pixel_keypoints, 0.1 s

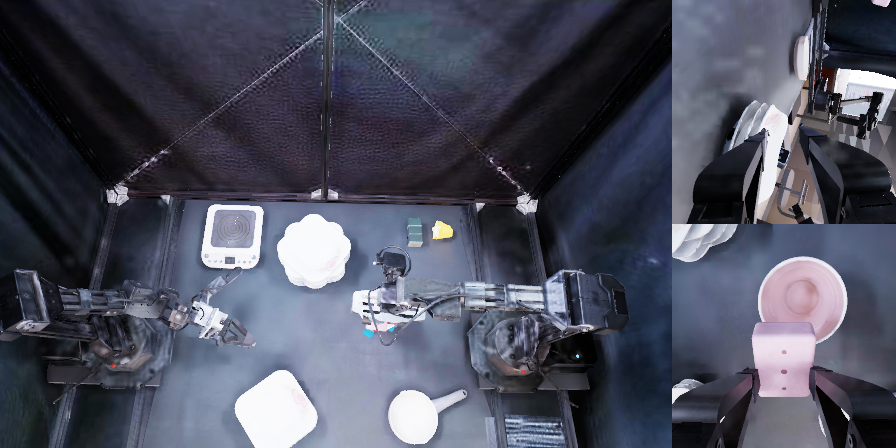R 94 209 1072, -13 38 91, 99 14 8, 35. L -199 270 1112, 87 41 28, 43 -34 -84, 22. Camera 1243, 3 -43 -90

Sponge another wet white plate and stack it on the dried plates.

R555622499538640500547641497 L368625511420648516416652510
